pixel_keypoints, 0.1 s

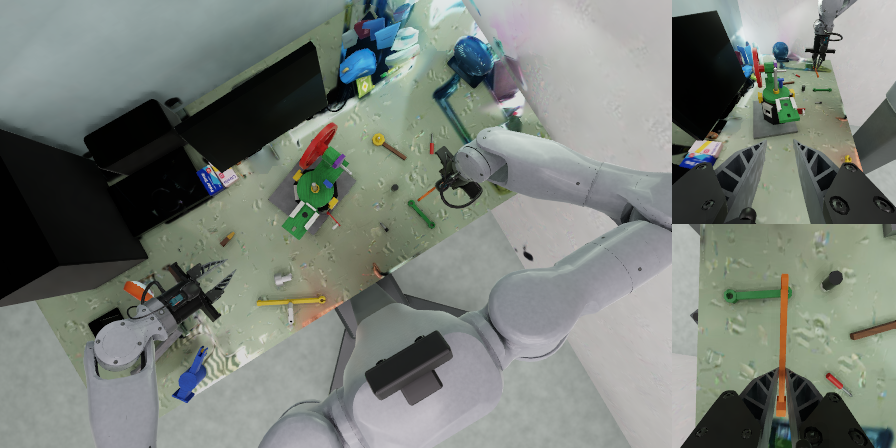R 282 -114 1082, -8 9 99, -61 -79 2, 5. L -233 95 902, 61 -52 60, 67 74 -3, 27. Camera 1154, 0 -4 -100

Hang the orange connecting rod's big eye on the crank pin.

R590412486576434487571426486 L346618500399576500386556500
